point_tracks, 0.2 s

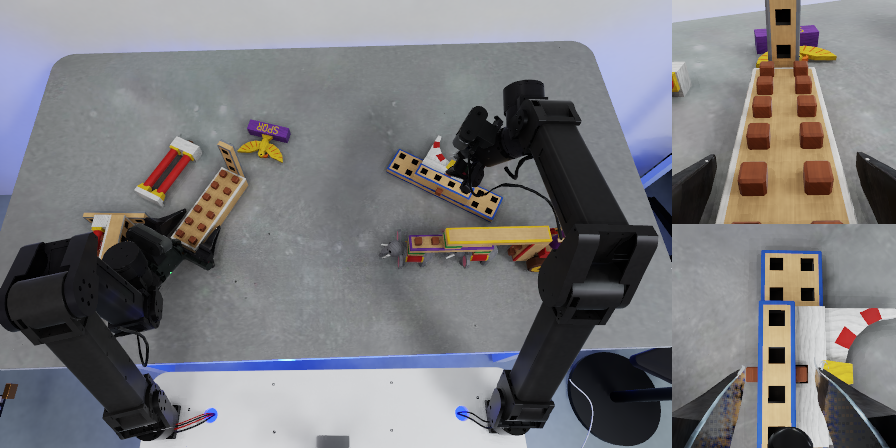R 238 -119 852, -43 13 89, 50 -79 35, 41. L -287 -3 898, 45 -68 59, 89 42 -19, 84. Camera 847, 0 -41 -91
0: (501.5, 147.0, 0.745)
1: (448.7, 175.9, 0.842)
2: (461.0, 153.3, 0.863)
10: (160.5, 264.1, 0.828)
11: (220.4, 232.9, 0.888)
12: (179.3, 212.0, 0.908)

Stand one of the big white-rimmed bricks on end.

0: (501.5, 147.0, 0.745)
1: (448.7, 176.0, 0.842)
2: (461.0, 153.3, 0.863)
10: (160.5, 264.1, 0.828)
11: (219.7, 232.6, 0.889)
12: (180.0, 212.4, 0.908)
